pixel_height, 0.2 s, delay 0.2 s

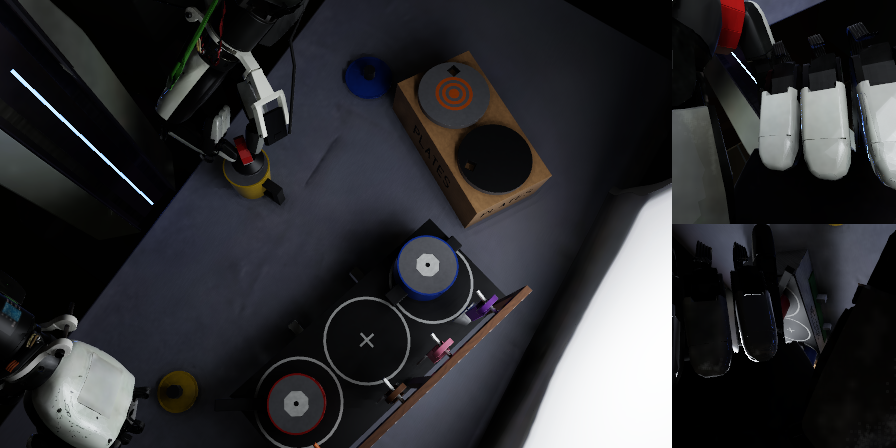R -297 632 -37, -31 94 15, -85 -34 41, 90, tips 39 129 71, 43 9 79, 22 74 7, 36 73 -8, 46 74 -26. L -125 683 304, 24 97 7, -93 25 -26, 14, tips 47 -89 64, 46 -47 67, 24 -71 8, 36 -69 -6, 50 -67 -21. Camera 833, 0 96 28, 100 0 0

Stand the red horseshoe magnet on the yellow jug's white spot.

R061422201500500500504t500499500i500500500 L241151141500501500486t500500500
